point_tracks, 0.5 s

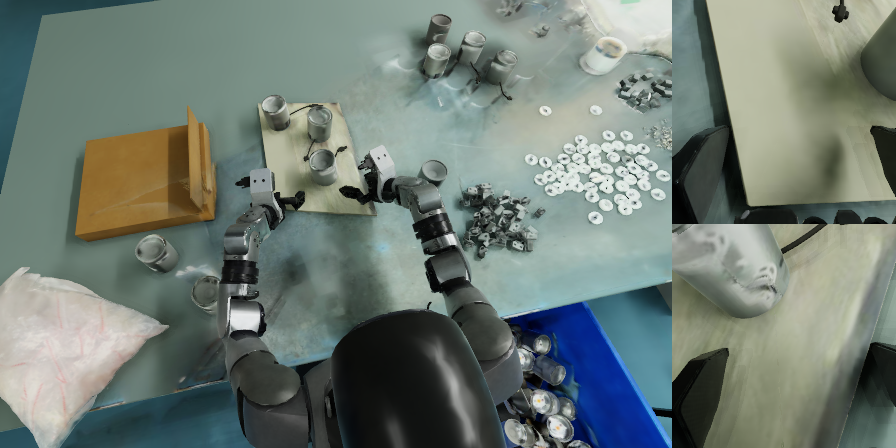R 46 -98 802, -64 -20 74, 73 -44 52, 81. L -120 -68 790, 24 -45 86, 96 -1 -28, 81. Camera 712, 0 -41 -91
0: (394.2, 188.9, 0.713)
1: (340.0, 191.2, 0.775)
2: (369.8, 175.0, 0.828)
10: (263.0, 216.9, 0.686)
11: (305.2, 194.4, 0.776)
12: (265.6, 195.7, 0.804)

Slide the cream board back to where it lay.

0: (402.4, 193.8, 0.671)
1: (344.8, 186.5, 0.731)
2: (377.4, 166.9, 0.774)
10: (260.4, 223.0, 0.645)
11: (301.8, 190.5, 0.728)
12: (258.2, 189.8, 0.749)
